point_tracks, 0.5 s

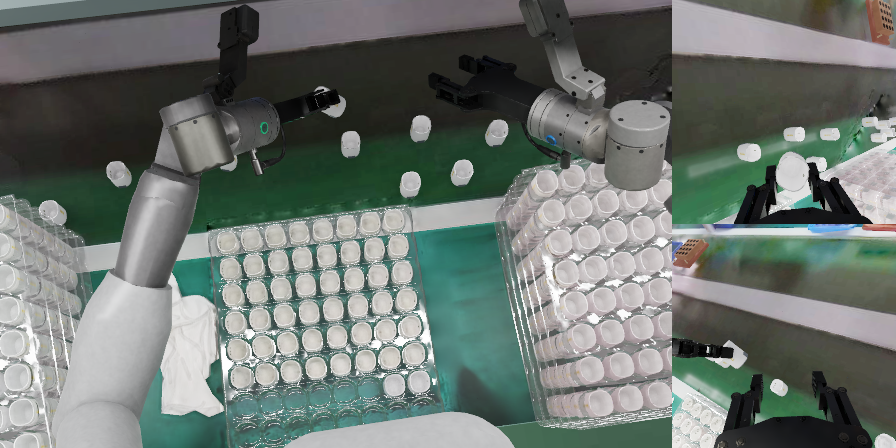R 144 -187 963, -64 -42 64, 76 -49 43, 47. L -19 -164 1041, 51 -28 81, 80 -18 -57, 29. Camera 1160, 0 -26 -96
0: (530.3, 104.1, 0.886)
1: (433.7, 83.8, 0.948)
2: (471.1, 61.9, 0.977)
10: (269.4, 117.1, 0.944)
11: (336.6, 96.4, 1.027)
12: (307.4, 106.5, 1.055)

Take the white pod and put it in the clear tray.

0: (537.2, 104.2, 0.878)
1: (430.2, 81.1, 0.906)
2: (458.6, 53.1, 0.943)
10: (264.1, 92.6, 0.911)
11: (351.6, 68.9, 0.962)
12: (334.4, 78.7, 0.995)
